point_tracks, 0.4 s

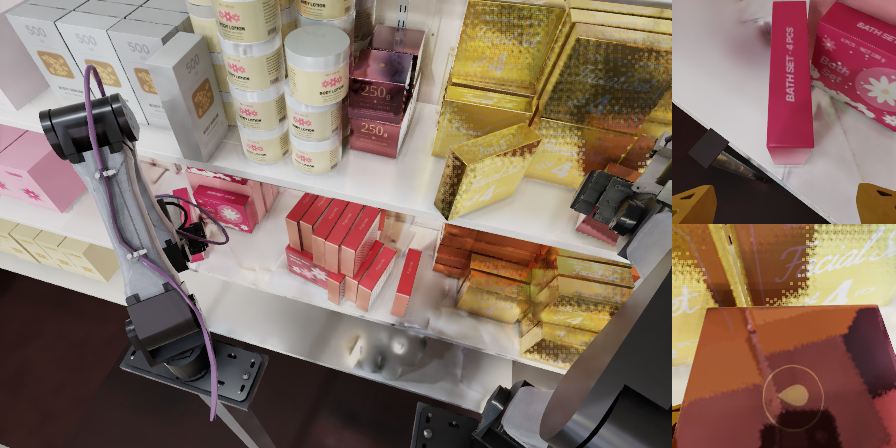R 434 -29 588, 44 -20 87, 84 43 -33, 88. L -358 29 901, -25 -15 96, 94 -25 21, 67. Camera 498, 0 -62 -78
0: (647.8, 219.6, 0.483)
1: (589.7, 189.8, 0.606)
2: (668.4, 219.5, 0.570)
10: (171.3, 247.7, 0.786)
11: (198.5, 231.8, 0.910)
12: (159.1, 241.8, 0.892)

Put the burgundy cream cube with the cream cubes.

0: (662.5, 204.5, 0.462)
1: (605.7, 179.5, 0.581)
2: (673.7, 204.3, 0.552)
10: (171.3, 247.8, 0.786)
11: (198.7, 231.9, 0.910)
12: (158.9, 242.0, 0.892)
